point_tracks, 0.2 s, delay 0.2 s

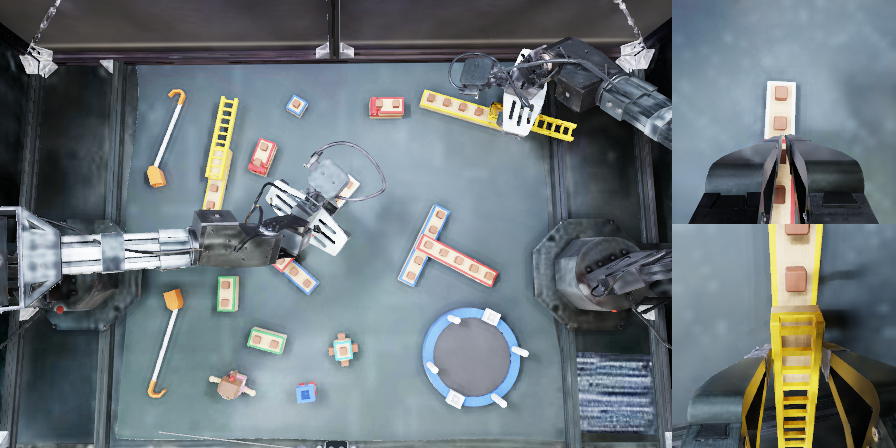R 320 -206 840, 2 12 99, 29 -95 11, 31. L -11 -38 792, 39 -32 87, 78 62 -12, 0. Camera 853, -1 -11 -99
0: (532.3, 88.1, 0.721)
1: (502.3, 127.5, 0.837)
2: (508.8, 102.7, 0.842)
10: (298.9, 224.1, 0.688)
11: (334.1, 206.0, 0.791)
12: (325.4, 199.1, 0.793)

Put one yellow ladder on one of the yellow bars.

0: (531.1, 89.4, 0.727)
1: (504.4, 120.9, 0.845)
2: (506.8, 111.1, 0.847)
10: (298.8, 223.9, 0.688)
11: (334.0, 205.9, 0.791)
12: (325.3, 199.0, 0.793)
